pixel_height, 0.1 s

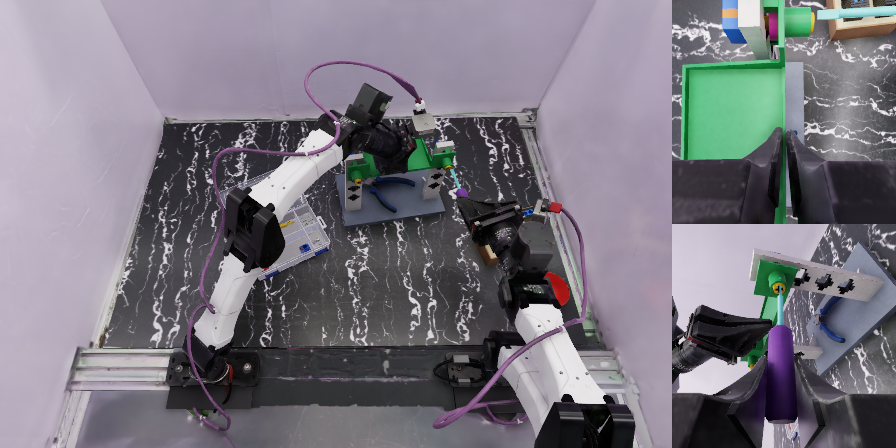R 259 736 484, -18 14 97, 32 95 -7, 22. L 141 748 598, 78 61 15, 16 3 -99, 3. Camera 939, -2 86 51, 100 2 0

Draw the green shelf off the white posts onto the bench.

R465204204501499497478 L405166194501500499497
